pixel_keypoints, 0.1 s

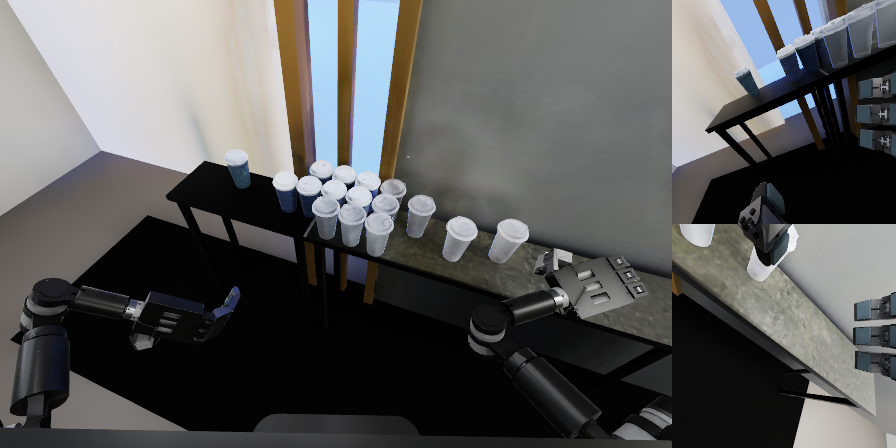R 561 130 792, 5 32 95, -93 -34 16, 110, tips -112 -43 143, -155 -167 133, -131 -190 133, -104 -208 125. L -408 212 878, -30 -42 86, 95 -21 23, 114, tips -112 41 144, -162 176 129, -136 197 130, -109 215 121. Base. Head 0 47. Camera 880, 0 -68 -73

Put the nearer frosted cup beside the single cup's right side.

R760565500750592501699565499t500500500i501501500m501501500r499499500 L348661500378606500326625500m500500500r500499500 B506507511
